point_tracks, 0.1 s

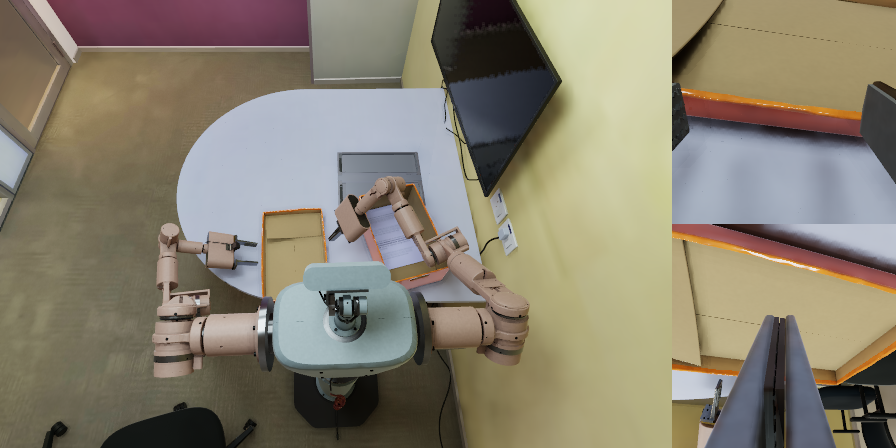R -13 55 1419, -52 56 64, 36 83 -43, 0. L -333 121 1468, 88 14 45, 16 81 -56, 81. Camera 1413, 1 -47 -88
0: (349.5, 220.8, 1.342)
1: (331.9, 236.0, 1.424)
2: (333.7, 240.3, 1.415)
10: (223.8, 250.7, 1.414)
11: (254.4, 264.8, 1.440)
12: (253.6, 243.4, 1.496)

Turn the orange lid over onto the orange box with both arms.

0: (349.1, 221.1, 1.343)
1: (331.5, 236.2, 1.424)
2: (333.3, 240.5, 1.416)
10: (223.5, 251.2, 1.419)
11: (254.1, 265.1, 1.443)
12: (253.8, 242.8, 1.495)
